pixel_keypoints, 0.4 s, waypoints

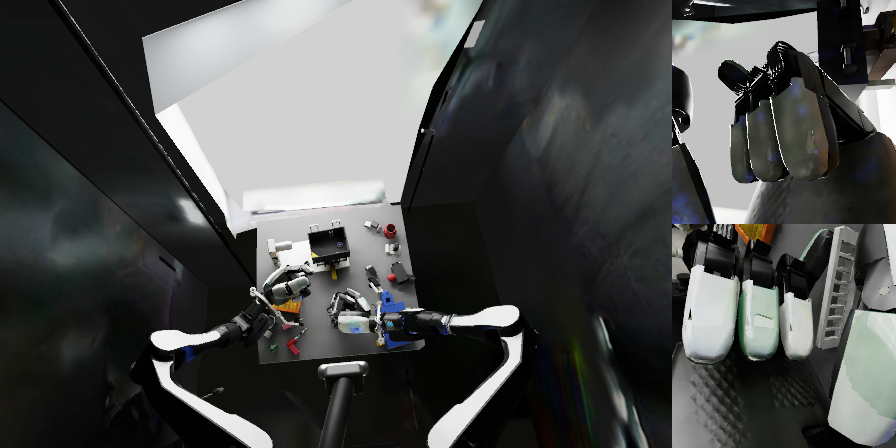R 18 216 1185, -21 -6 98, 93 -31 18, 18, tips 48 90 68, 52 49 75, 23 78 2, 36 76 -13, 48 75 -28. L -78 141 1056, 47 -65 -59, 35 -48 81, 20, tips 30 -99 64, 34 -56 69, 9 -85 -1, 27 -83 -16, 40 -82 -29. Camera 1189, -2 -43 -90

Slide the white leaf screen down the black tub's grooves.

R515622491501607493507604490t500491497i499508496 L454613500475570503467585497t500501500i500500500
